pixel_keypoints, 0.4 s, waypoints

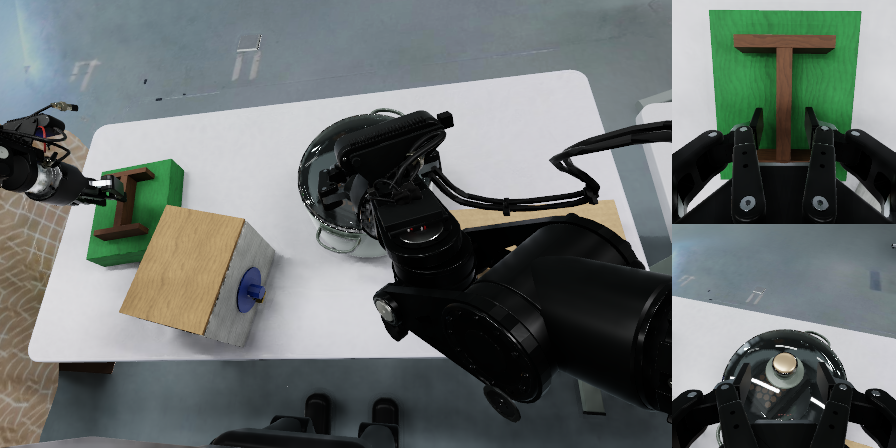R 39 -94 521, -11 -50 86, 95 -31 -5, 65. L -453 -51 793, 14 14 98, 98 -16 -12, 43. Camera 726, -18 -39 -90

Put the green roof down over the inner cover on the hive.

R549452500497410501561378500 L247451558303466550278473549
